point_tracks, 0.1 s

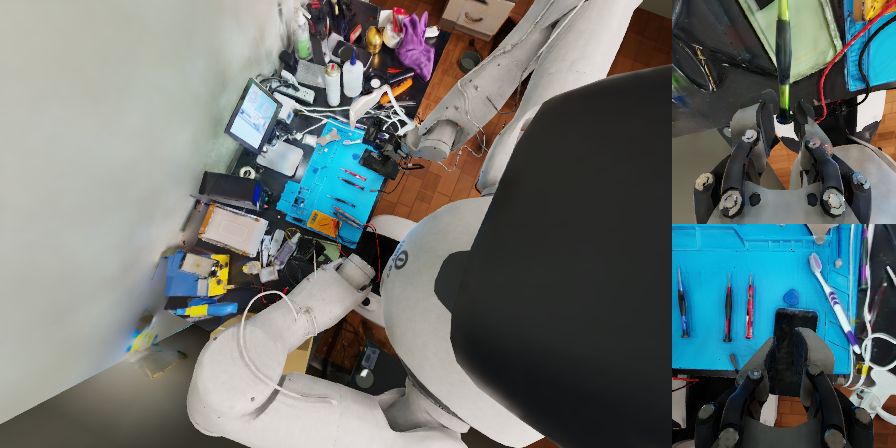R 135 -252 810, -55 -12 83, 36 -93 11, 17. L 4 144 807, -14 4 99, 65 -75 13, 15. Camera 895, 0 -11 -99
0: (401.7, 146.0, 0.711)
1: (372.9, 156.3, 0.808)
2: (376.5, 146.9, 0.812)
10: (343.0, 270.9, 0.688)
11: (340.3, 261.6, 0.809)
12: (333.7, 269.4, 0.804)

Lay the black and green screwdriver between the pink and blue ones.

0: (401.7, 146.0, 0.711)
1: (373.0, 156.3, 0.808)
2: (376.6, 146.8, 0.812)
10: (345.2, 262.4, 0.692)
11: (341.1, 255.4, 0.812)
12: (337.5, 259.9, 0.810)
